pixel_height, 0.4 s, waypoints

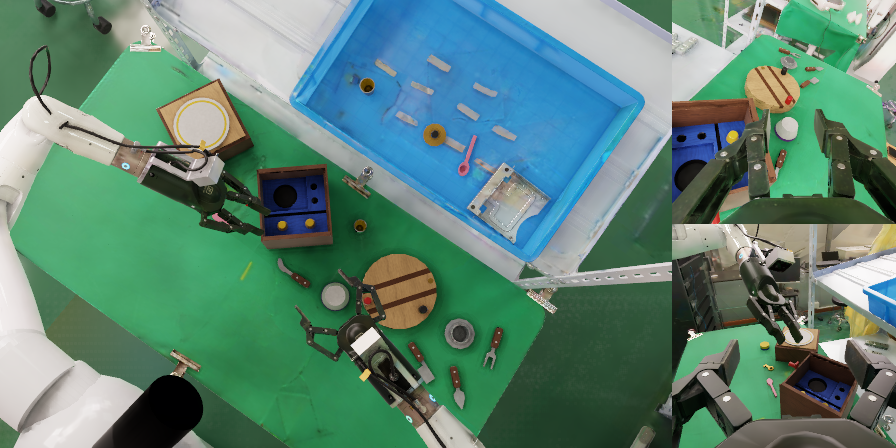R -35 1161 79, -65 11 76, 76 1 65, 93. L -147 1266 213, 84 41 -37, -24 -32 -91, 41. Camera 1539, 0 99 16, 100 0 0

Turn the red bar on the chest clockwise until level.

L255209237497492514486
